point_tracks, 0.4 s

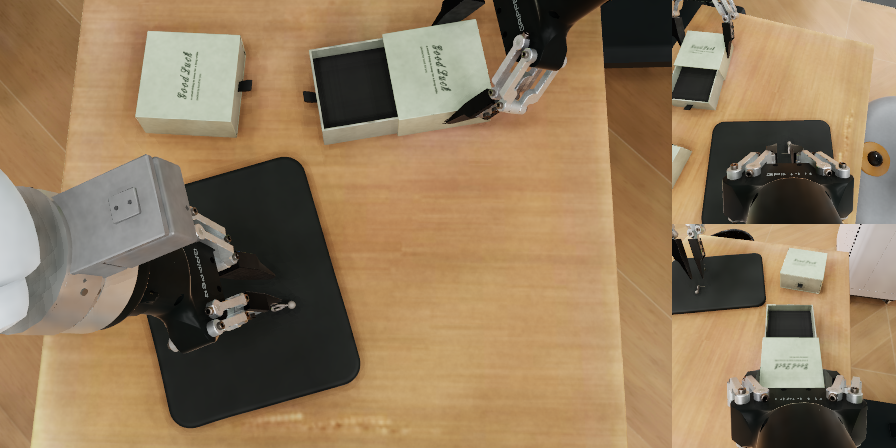R 89 -122 731, -53 32 78, -16 -95 28, 78. L -51 48 661, 46 13 88, 27 92 -28, 18. Camera 1160, -4 -28 -96
0: (549.1, -0.9, 0.637)
1: (456.1, 130.0, 0.717)
2: (432.6, 22.7, 0.745)
10: (166.3, 276.1, 0.556)
11: (274.1, 313.3, 0.656)
12: (261.4, 264.6, 0.666)

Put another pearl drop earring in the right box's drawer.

0: (549.3, -1.3, 0.637)
1: (455.3, 125.6, 0.718)
2: (433.6, 26.2, 0.743)
10: (165.5, 292.5, 0.554)
11: (272.3, 328.0, 0.655)
12: (259.5, 277.9, 0.666)
